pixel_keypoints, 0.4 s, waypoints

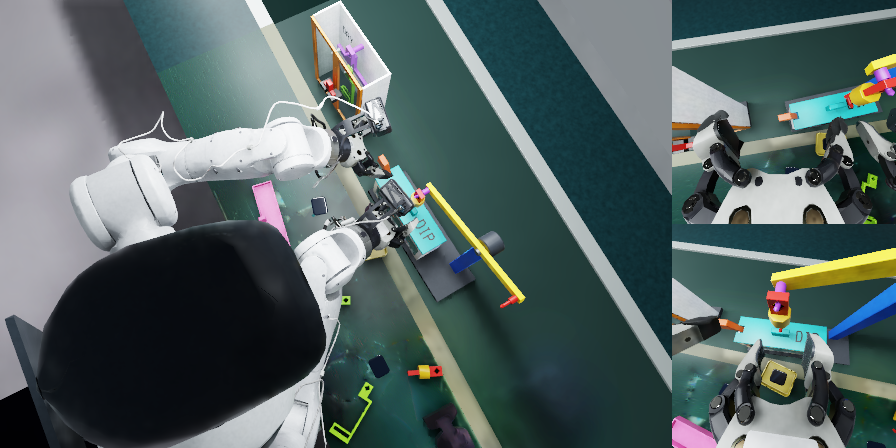R 144 -23 1061, 68 -39 62, 61 77 -19, 56. L 97 -164 1075, 76 -11 64, 32 92 -22, 120. Camera 1213, 0 -23 -97

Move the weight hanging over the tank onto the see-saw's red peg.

R529514503555462501576499502
